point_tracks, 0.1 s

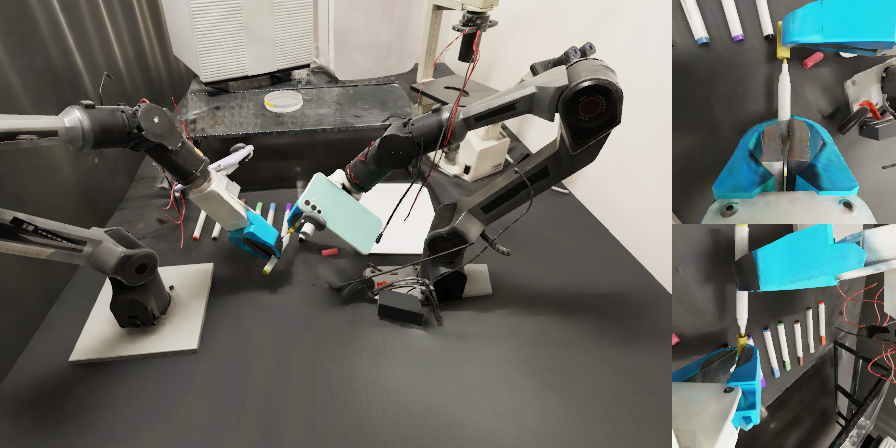R -82 3 822, -61 43 67, -72 -65 -24, 9. L -118 53 751, 55 61 57, 82 -25 -52, 10. Camera 569, -1 -78 -62
0: (331.2, 198.0, 0.742)
1: (301.7, 230.2, 0.826)
2: (291.2, 221.0, 0.819)
10: (228.9, 212.7, 0.682)
11: (279.5, 250.4, 0.743)
12: (267.8, 253.8, 0.759)

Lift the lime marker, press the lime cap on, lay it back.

0: (328.4, 202.0, 0.732)
1: (296.0, 234.4, 0.810)
2: (288.7, 228.0, 0.805)
10: (229.0, 212.7, 0.683)
11: (277.6, 251.0, 0.746)
12: (269.8, 253.2, 0.757)
